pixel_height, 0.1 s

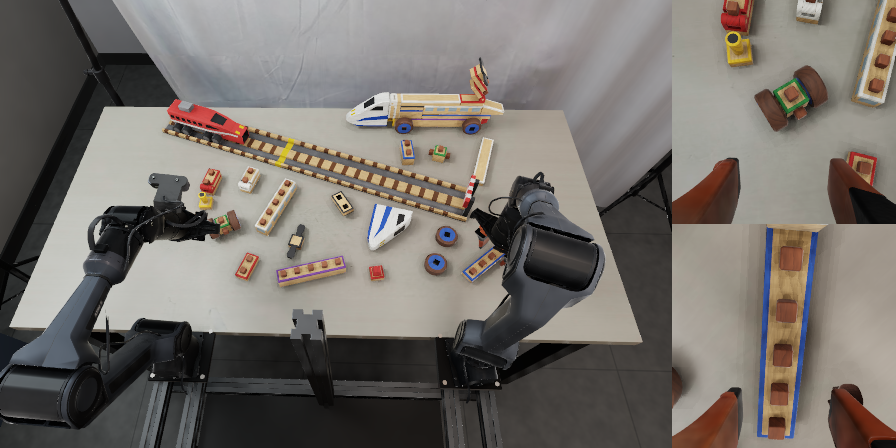R 344 836 411, 2 100 -2, 65 -3 -76, 51. L -312 736 432, 7 86 50, 99 0 -14, 50. Camera 903, -1 86 50, 100 2 0

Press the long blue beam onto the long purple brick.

R493252059500505501501 L193224167500500500501
